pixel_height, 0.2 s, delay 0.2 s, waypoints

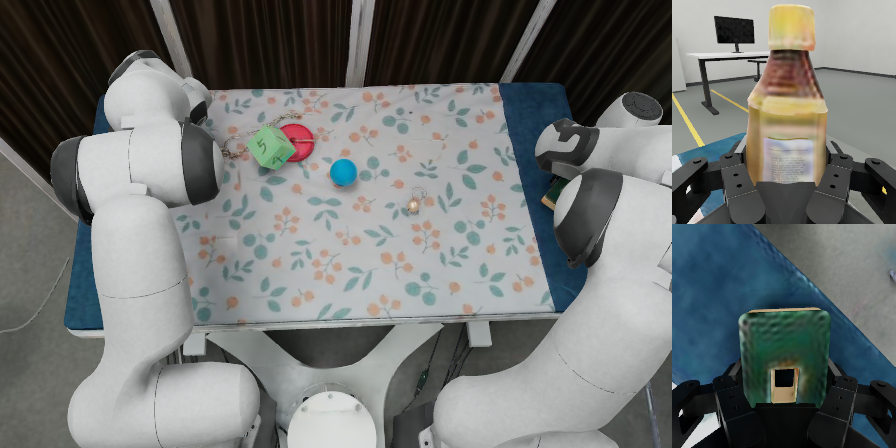R 550 1092 537, 3 100 -1, 71 -3 -70, 63. L -482 1017 462, -61 14 -78, -79 0 61, 57. Camera 1121, 1 92 38, 100 -2 0

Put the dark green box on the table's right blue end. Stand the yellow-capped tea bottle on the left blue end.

R567190023501499503460 L093201109500501507460
